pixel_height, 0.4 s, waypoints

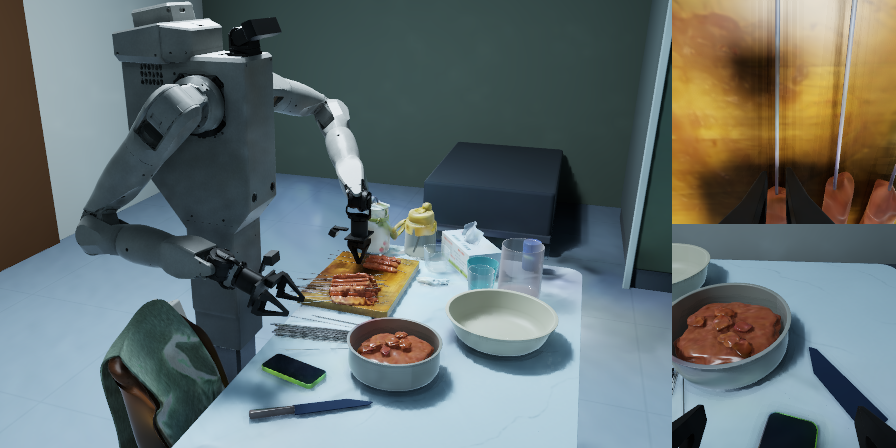R -105 726 1424, 88 34 -34, -36 -2 -93, 89. L 77 865 2024, 0 100 -1, 40 1 92, 12. Camera 915, 0 34 94, 100 0 0

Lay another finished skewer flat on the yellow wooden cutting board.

R292306186500500500500 L354247102501500502501
